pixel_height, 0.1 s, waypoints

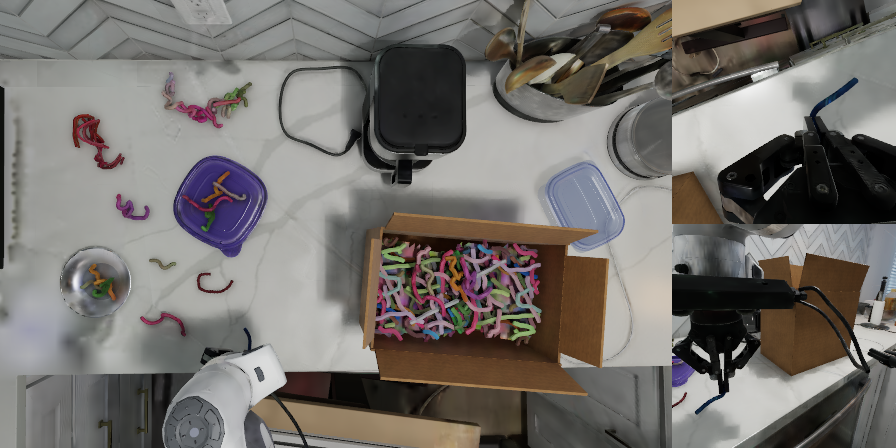R -143 878 -218, 2 100 -2, -93 3 36, 4. Camera 967, 3 100 3, 100 -3 0

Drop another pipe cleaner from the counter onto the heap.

R255363171503497503496
